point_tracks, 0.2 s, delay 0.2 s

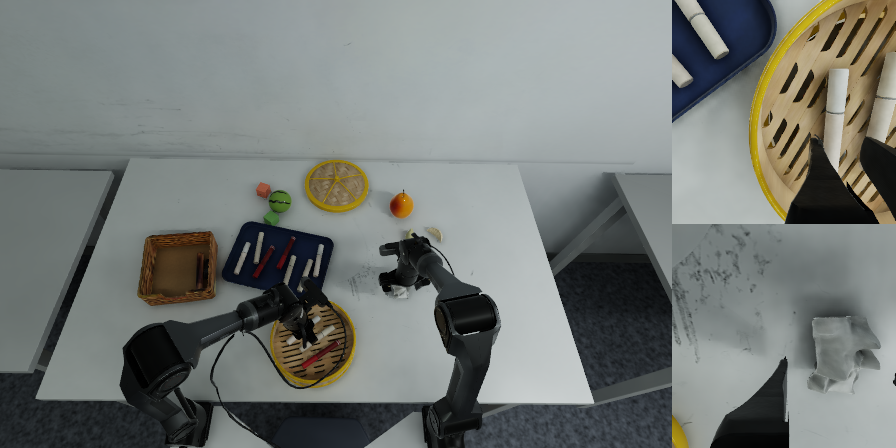R 185 179 1092, -1 55 84, 98 -14 11, 83. L -91 259 987, 8 45 89, 67 64 -39, 33. Camera 1045, 2 -54 -84
0: (408.6, 268.2, 0.991)
1: (383.8, 290.3, 1.086)
2: (418.8, 284.6, 1.097)
10: (291.9, 313.6, 0.880)
11: (307.2, 333.0, 0.977)
12: (294.0, 317.7, 0.997)

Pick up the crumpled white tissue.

0: (407.4, 270.8, 1.005)
1: (383.3, 292.8, 1.100)
2: (417.9, 287.4, 1.110)
10: (291.8, 313.6, 0.880)
11: (307.1, 332.8, 0.976)
12: (294.1, 317.7, 0.997)
